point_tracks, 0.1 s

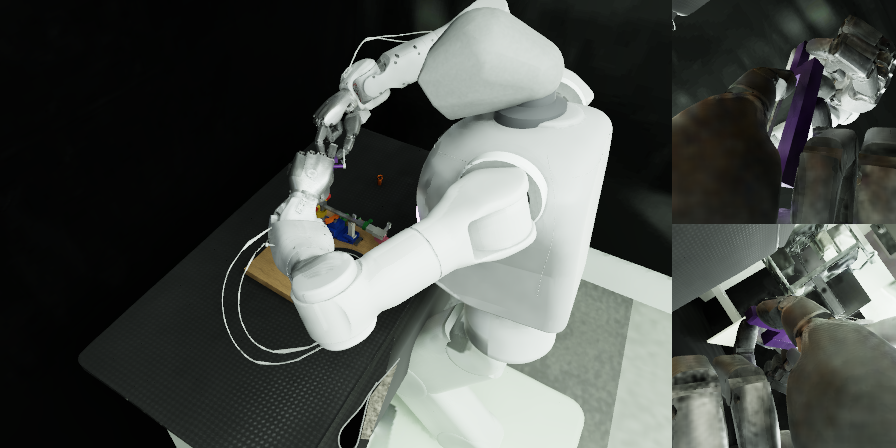R -4 -162 1225, 4 100 4, 100 -4 8, 7, tips -38 -89 191, -35 -101 190, -21 -77 97, -3 -80 91, 17 -87 79. L -16 -143 1172, 15 -30 94, -3 -95 -30, 22, tips -43 85 193, -41 112 193, -20 80 101, 0 82 92, 19 85 84. Camera 1086, 1 -70 -71
0: (332.4, 107.4, 1.220)
1: (328.6, 157.4, 1.224)
2: (339.7, 157.1, 1.226)
3: (-0.038, -0.089, 0.191)
4: (-0.035, -0.101, 0.190)
5: (-0.021, -0.077, 0.097)
6: (-0.003, -0.080, 0.091)
7: (0.017, -0.087, 0.079)
10: (319.9, 173.3, 1.059)
11: (328.9, 153.5, 1.166)
12: (329.6, 171.3, 1.178)
13: (-0.043, 0.085, 0.193)
14: (-0.041, 0.112, 0.193)
15: (-0.020, 0.080, 0.101)
16: (0.000, 0.082, 0.092)
17: (0.019, 0.085, 0.084)

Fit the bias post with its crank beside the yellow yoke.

0: (332.3, 107.4, 1.220)
1: (330.0, 157.4, 1.224)
2: (338.3, 157.1, 1.225)
10: (319.9, 173.2, 1.059)
11: (329.1, 158.2, 1.169)
12: (329.4, 166.7, 1.175)
13: (-0.040, 0.091, 0.190)
14: (-0.039, 0.107, 0.190)
